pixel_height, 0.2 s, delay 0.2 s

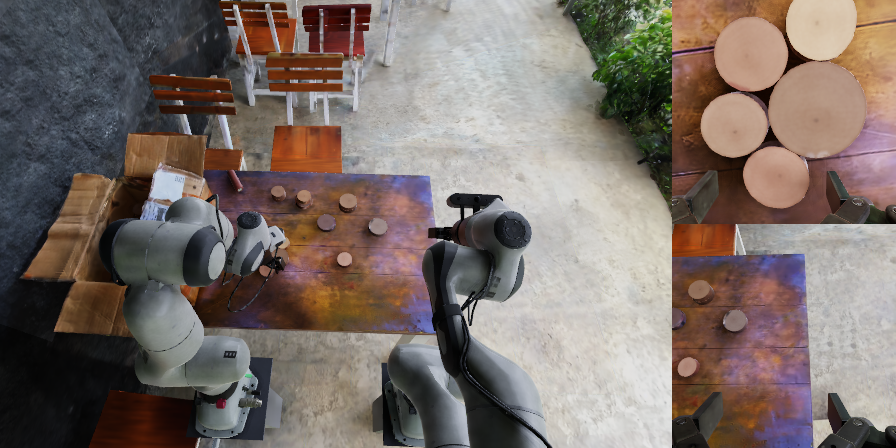R 329 892 487, 2 89 46, 100 -1 -4, 88. L -239 1257 537, -1 100 -1, 99 1 -15, 88. Camera 1277, 1 86 50, 100 -1 0

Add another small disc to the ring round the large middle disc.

R452235385500500500501 L266269026500501499500
